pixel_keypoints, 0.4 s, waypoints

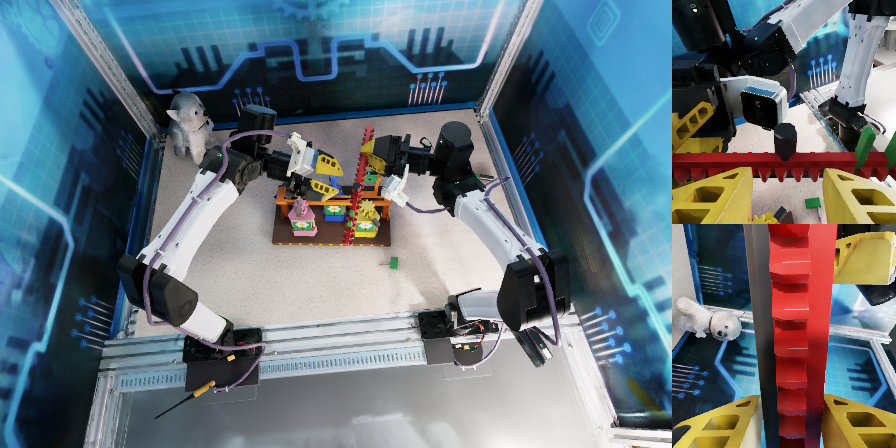R 65 -154 792, -98 -15 11, -6 -30 -95, 26. L -2 -85 731, 96 25 10, -22 93 -28, 33. Camera 982, -2 -47 -89

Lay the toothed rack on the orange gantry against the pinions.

R584406500529399485530393516 L447410499502452501508413502
